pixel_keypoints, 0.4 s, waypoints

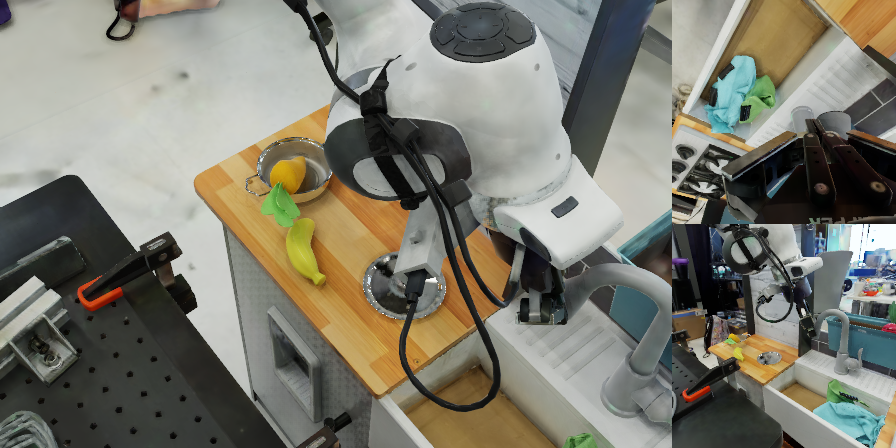R 210 85 825, 32 64 70, 24 -77 59, 0. Camera 853, 0 -62 -79

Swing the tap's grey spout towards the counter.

R699517511719643511720623508
